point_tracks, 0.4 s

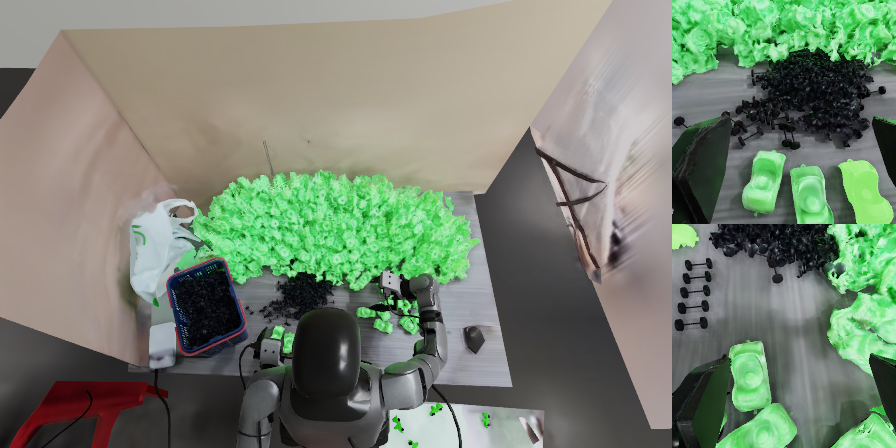R 114 217 1084, -81 25 53, 10 -82 56, 80. L -154 305 985, 13 -65 75, 99 12 -6, 80. Camera 1100, 1 -53 -85
0: (408.7, 288.3, 1.021)
1: (372.2, 310.0, 1.056)
2: (373.6, 279.7, 1.112)
10: (269.3, 374.4, 0.895)
11: (298.4, 335.4, 0.982)
12: (263.4, 330.4, 0.988)

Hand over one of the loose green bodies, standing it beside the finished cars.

0: (405.1, 286.3, 1.023)
1: (371.2, 311.1, 1.059)
2: (369.8, 280.3, 1.113)
